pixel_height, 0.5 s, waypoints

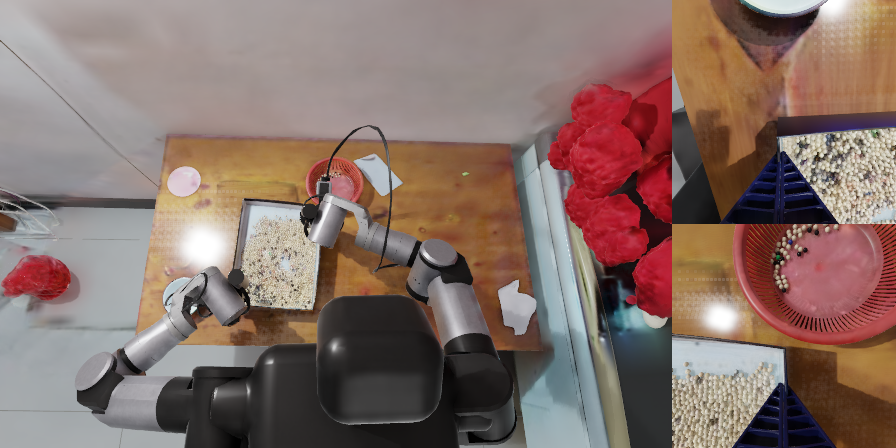R -35 1163 389, -12 92 38, 99 13 -1, 3. L -266 1160 132, -12 99 4, 10 -3 99, 3. Camera 1231, 1 95 31, 100 -1 0

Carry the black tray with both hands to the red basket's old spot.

R327224069499507500497 L239305072499507499497
